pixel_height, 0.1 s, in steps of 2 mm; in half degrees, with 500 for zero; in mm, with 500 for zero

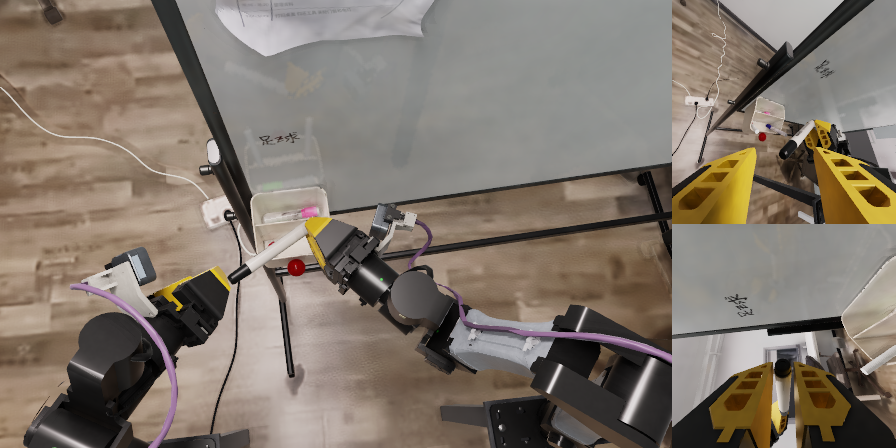R -30 797 233, -74 1 67, -6 99 -8, 16. L -170 745 150, 38 47 80, 72 -69 7, 53. Camera 1914, 0 96 29, 100 0 0

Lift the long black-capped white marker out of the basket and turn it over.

R333219566489518520484 L217269594521486476493
